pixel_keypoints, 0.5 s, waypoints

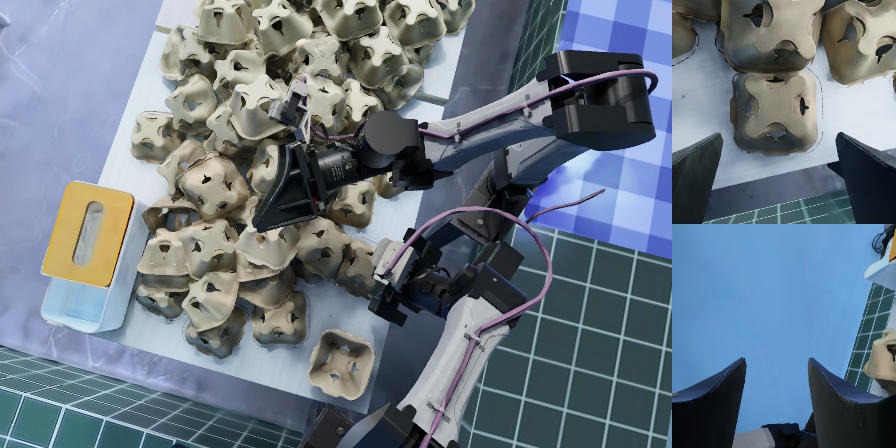R -101 -7 673, -93 32 -21, -26 -13 96, 47. L 81 81 829, -71 -28 65, 46 -88 12, 86. Camera 919, 0 -17 -99

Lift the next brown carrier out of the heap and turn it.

R501455484421494475415489484 L602611523556530522527617515
